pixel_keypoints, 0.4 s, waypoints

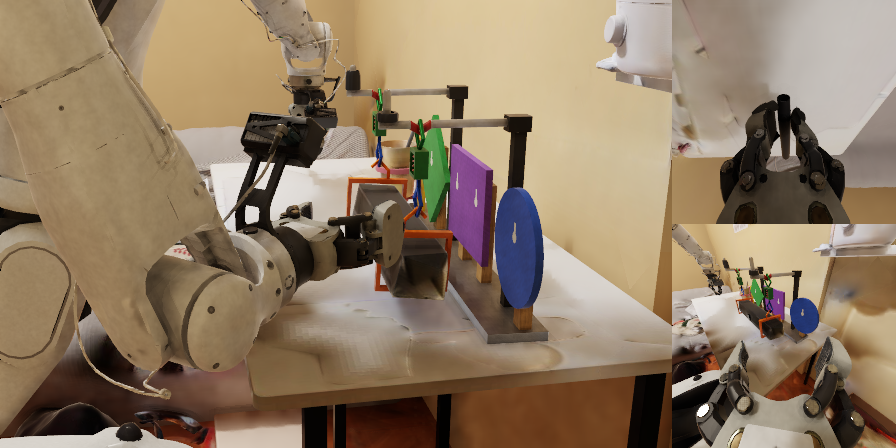R 20 -7 809, 55 -31 77, 83 15 -53, 100. L -64 -149 1777, 0 97 23, -98 4 -18, 17. Camera 445, 0 -96 -29

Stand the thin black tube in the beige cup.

R448552500473478498570502501 L492265462497351443505349444
